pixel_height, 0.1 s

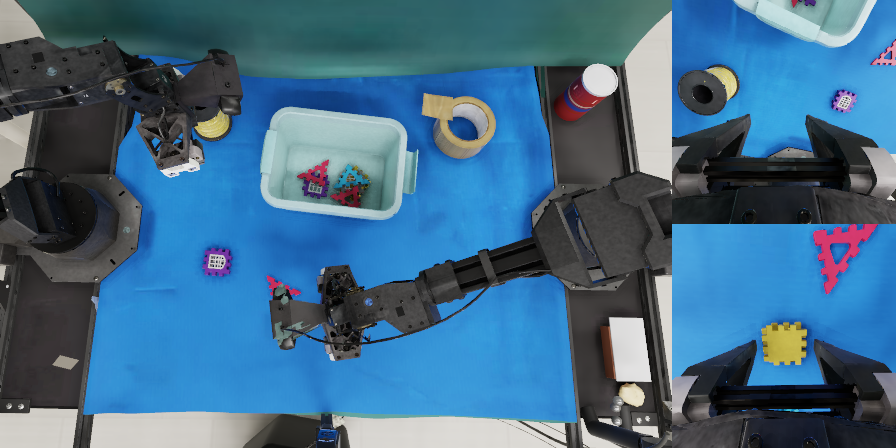R 10 796 6, -19 98 -3, -12 1 99, 60. L -204 625 266, 15 99 2, 23 -2 -97, 60. Camera 819, 2 98 21, 100 -2 0

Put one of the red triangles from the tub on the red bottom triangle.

R342305052499502501501 L239139197500490504501
